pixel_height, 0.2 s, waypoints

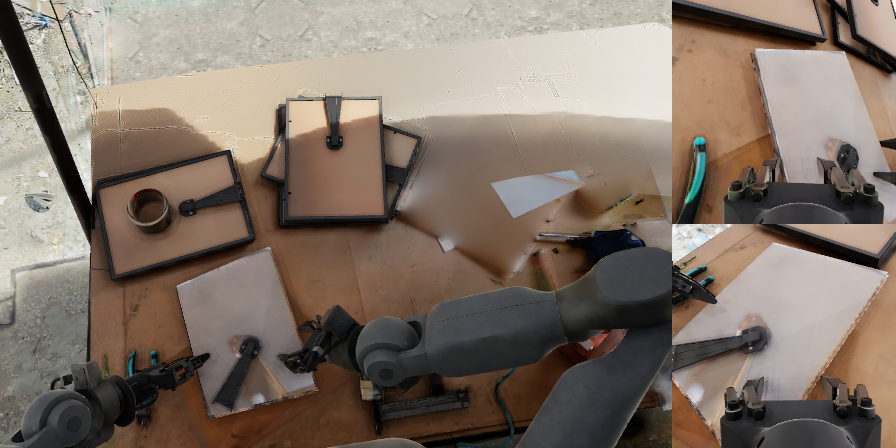R -85 1159 224, -54 82 18, 52 16 84, 66. L -257 1149 194, 51 71 48, 81 -58 0, 44. Camera 1207, 0 93 37, 100 0 0

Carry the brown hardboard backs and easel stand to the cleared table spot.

R274353033498496503514 L194362043500501496497
